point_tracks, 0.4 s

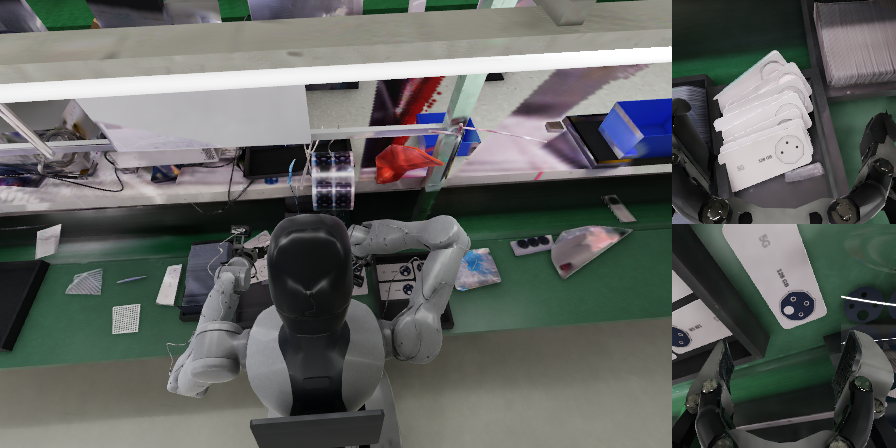R 93 170 1358, 0 51 86, -94 -30 18, 87. L -322 81 1295, 6 -40 92, 100 4 -5, 120. Camera 1368, -2 -53 -85
0: (360.1, 252.4, 1.255)
1: (370.8, 269.2, 1.349)
2: (346.2, 261.0, 1.368)
10: (245.2, 259.6, 1.185)
11: (272.2, 245.2, 1.292)
12: (237.2, 243.8, 1.298)

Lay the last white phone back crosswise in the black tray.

0: (358.9, 261.2, 1.320)
1: (370.2, 272.5, 1.422)
2: (345.4, 273.4, 1.423)
